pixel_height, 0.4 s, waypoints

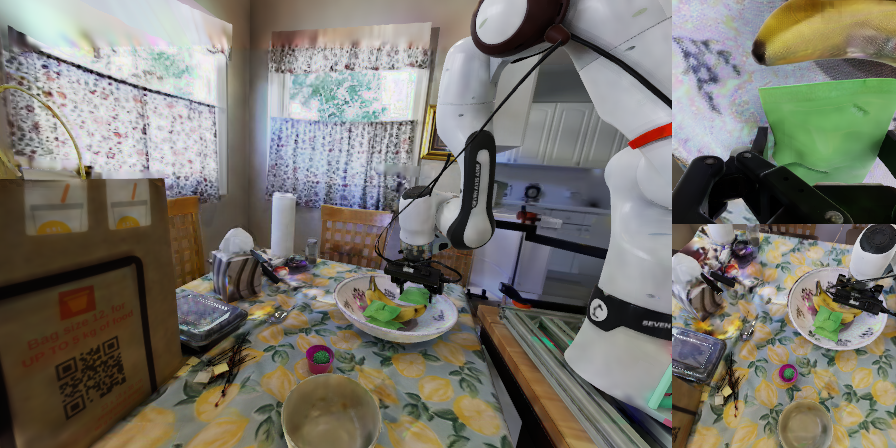R 269 361 751, 19 93 31, -87 2 49, 82. Camera 414, 2 20 98, 100 -8 0

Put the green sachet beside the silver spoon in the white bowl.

R414296054502500501460
